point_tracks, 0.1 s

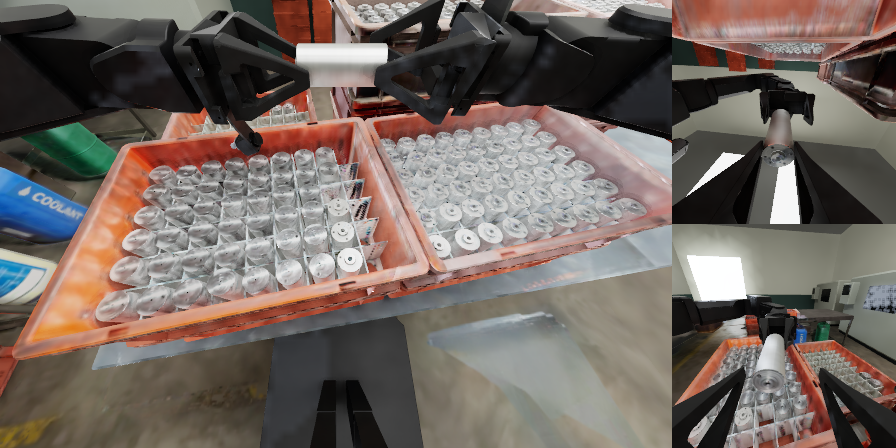R 50 -177 200, -100 -3 0, 3 -87 50, 83. L -39 -163 200, 100 3 0, 2 -87 50, 34. Base. Camera 444, 0 -50 -87
0: (496.1, 61.3, 0.200)
1: (388.8, 81.4, 0.174)
2: (379.2, 39.3, 0.226)
10: (186.8, 67.9, 0.200)
11: (302.6, 60.0, 0.213)
12: (296.7, 83.9, 0.187)
base: (0.000, 0.000, 0.000)

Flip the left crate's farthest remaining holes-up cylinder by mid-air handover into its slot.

0: (490.8, 61.0, 0.200)
1: (382.7, 81.6, 0.174)
2: (374.2, 39.0, 0.226)
10: (186.1, 66.5, 0.200)
11: (300.6, 60.4, 0.210)
12: (296.5, 76.9, 0.191)
base: (0.000, 0.000, -0.001)
